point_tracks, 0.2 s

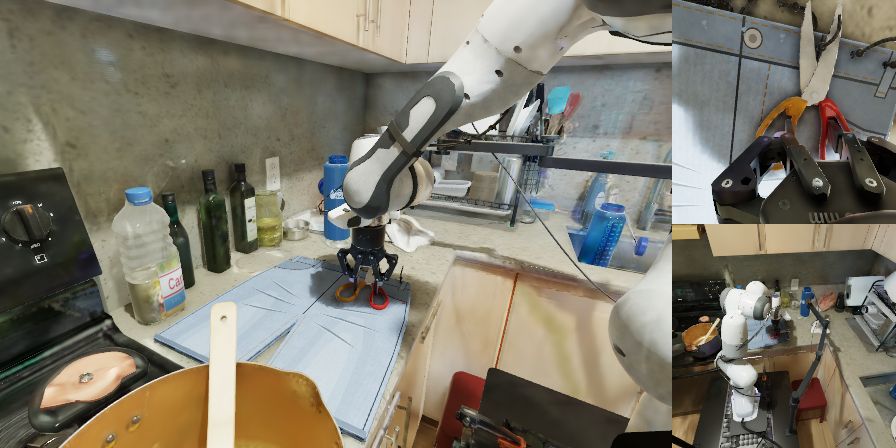R 70 151 762, -1 94 34, 96 10 -26, 42. Camera 432, 1 -94 -34
0: (368.0, 241.1, 0.721)
1: (353.1, 286.2, 0.770)
2: (379.1, 290.1, 0.754)

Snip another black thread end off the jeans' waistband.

0: (368.0, 242.3, 0.724)
1: (347.3, 286.2, 0.777)
2: (384.2, 292.1, 0.754)
